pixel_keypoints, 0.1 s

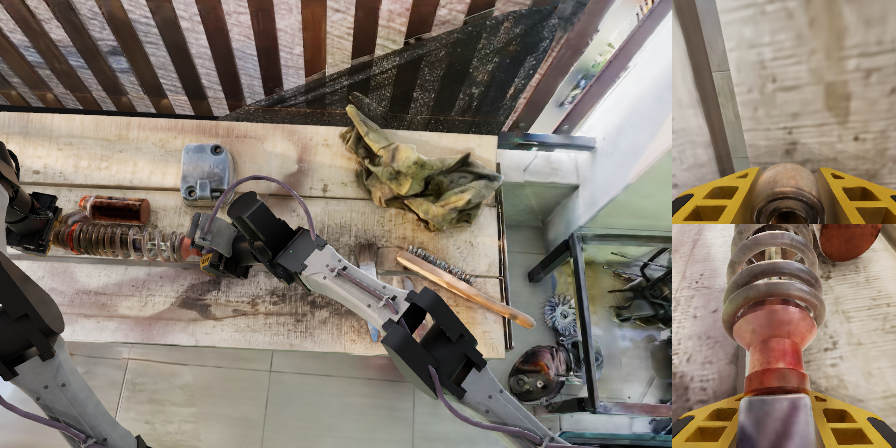R -233 54 951, -82 12 56, 15 -90 40, 24. L -535 24 961, -13 38 92, 14 -91 39, 31. Camera 904, -2 -38 -92

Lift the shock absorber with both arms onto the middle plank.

R423525510375537516378522505 L188473505218504499214518512
